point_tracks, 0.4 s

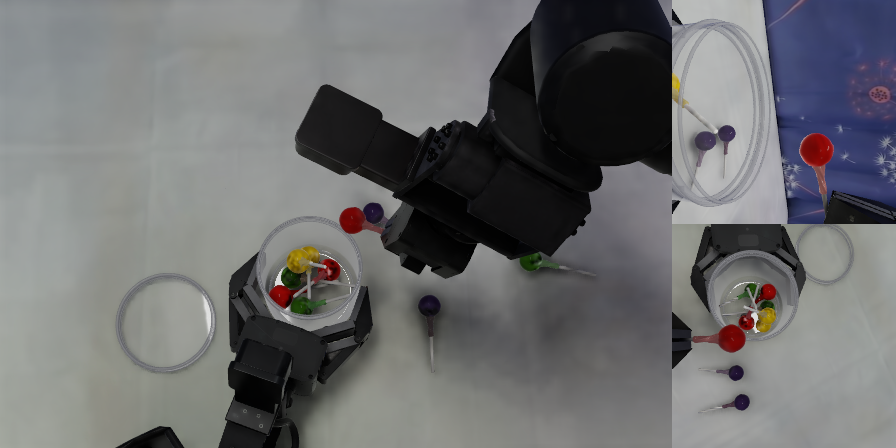R 56 8 718, -23 17 96, 41 -87 25, 3. L -20 43 834, 32 -84 44, 94 32 -9, 99. Camera 862, 0 -29 -96
0: (453.5, 207.8, 0.603)
1: (396.7, 245.5, 0.715)
2: (407.2, 222.3, 0.721)
10: (272.7, 378.1, 0.782)
11: (372.4, 286.2, 0.829)
12: (259.8, 247.9, 0.840)

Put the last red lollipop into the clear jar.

0: (376.9, 220.0, 0.605)
1: (345.0, 259.7, 0.719)
2: (354.7, 239.2, 0.724)
10: (272.7, 378.0, 0.782)
11: (363.2, 282.8, 0.829)
12: (268.7, 250.8, 0.839)
